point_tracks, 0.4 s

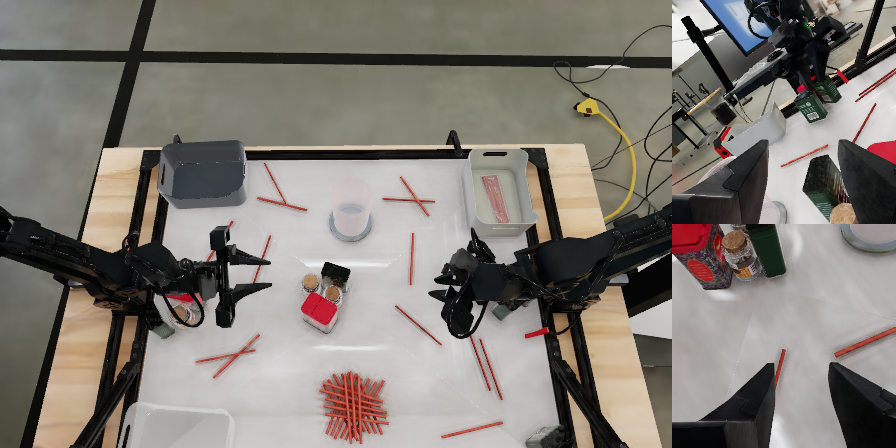R 196 123 957, -66 14 74, 44 -72 53, 27. L -130 91 907, 100 -4 5, 4 99 16, 35. Camera 1049, -1 -42 -91
0: (493.2, 284.8, 0.869)
1: (433.6, 297.6, 0.945)
2: (441.6, 278.5, 0.970)
10: (198.2, 277.3, 0.900)
11: (265.6, 288.6, 0.911)
12: (263.8, 259.2, 0.902)

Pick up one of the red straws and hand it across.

0: (472.2, 289.4, 0.867)
1: (424.5, 305.9, 0.959)
2: (435.0, 287.6, 0.981)
10: (211.0, 278.0, 0.897)
11: (278.6, 287.8, 0.914)
12: (276.6, 262.5, 0.889)
